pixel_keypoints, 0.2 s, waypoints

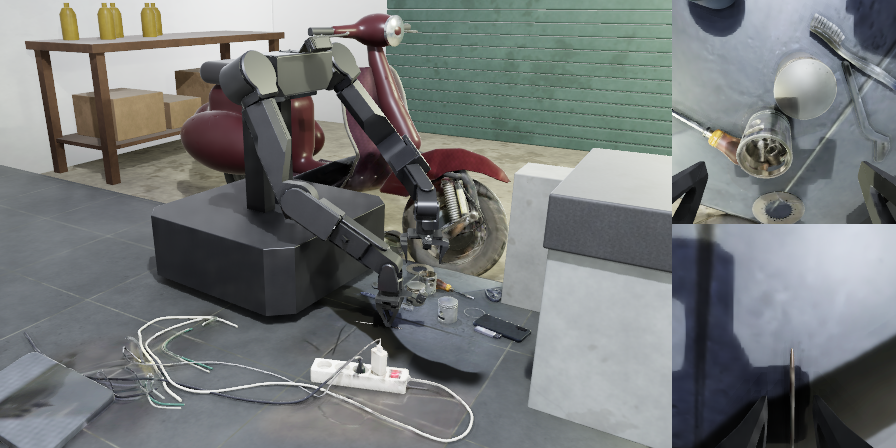R 154 278 1738, 1 94 33, -30 32 -90, 29. L 271 110 1872, -1 94 34, -100 -3 6, 99. Base. Camera 879, 0 -94 -34

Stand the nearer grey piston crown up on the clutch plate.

R554588500554641497551649504 L589499500567552500606554500 B500500500
